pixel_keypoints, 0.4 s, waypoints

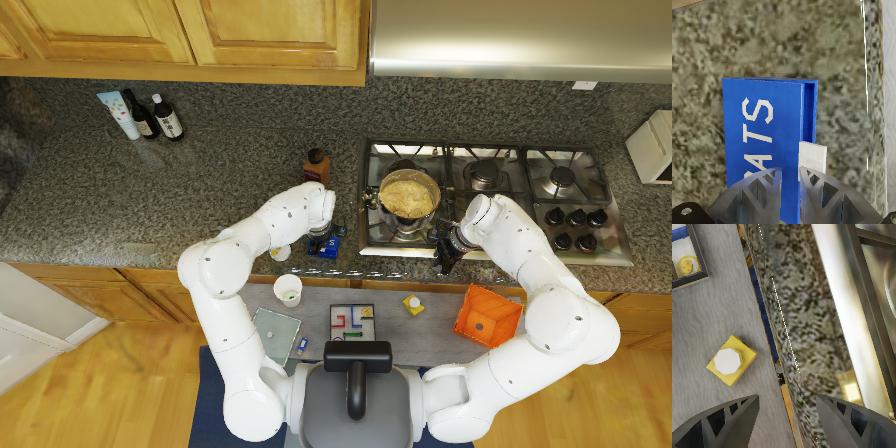R 289 107 1142, -23 43 87, 31 -82 48, 31. L -47 65 1246, 4 38 92, -19 91 -37, 10. Camera 1172, -1 -51 -86

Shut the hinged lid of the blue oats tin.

R618531500596563502600545498 L482517511484542512486533509
